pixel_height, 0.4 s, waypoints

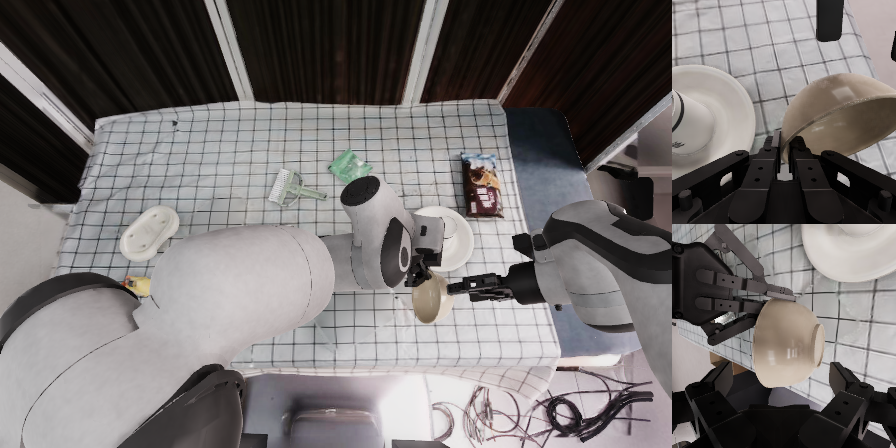R 250 737 162, -70 71 1, 71 70 0, 85. L 192 791 222, 48 86 -17, -22 -7 -97, 6. Camera 885, -1 92 40, 100 1 0

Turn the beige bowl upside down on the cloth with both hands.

R448292120501497500499 L425272094500499500494
